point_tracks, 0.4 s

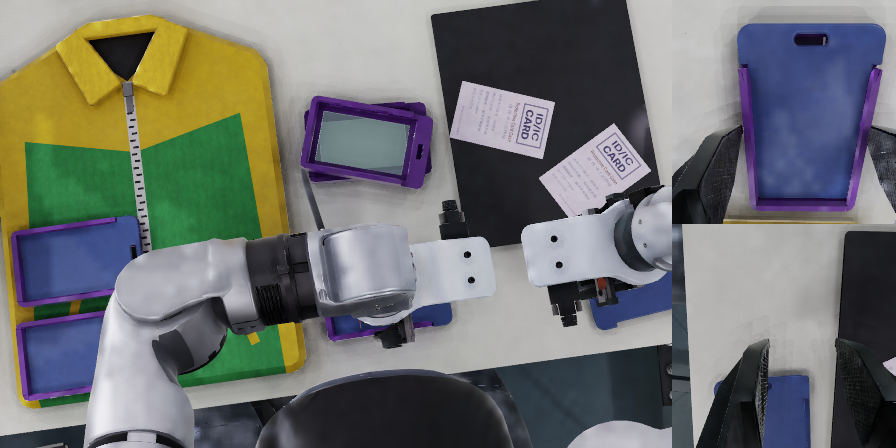R 193 36 958, -39 20 90, -16 -98 15, 36. L 48 60 971, 10 14 99, 16 98 -15, 66. Camera 987, 0 -15 -99
0: (651.3, 239.8, 0.850)
1: (567.9, 298.5, 0.953)
2: (555.4, 234.5, 0.962)
10: (383.2, 281.2, 0.853)
11: (399.5, 342.3, 0.964)
12: (382.8, 244.5, 0.977)

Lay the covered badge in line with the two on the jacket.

0: (638.2, 231.9, 0.849)
1: (557.6, 296.4, 0.952)
2: (544.3, 220.4, 0.962)
10: (347.4, 262.1, 0.822)
11: (367.2, 319.4, 0.934)
12: (353.4, 235.2, 0.946)
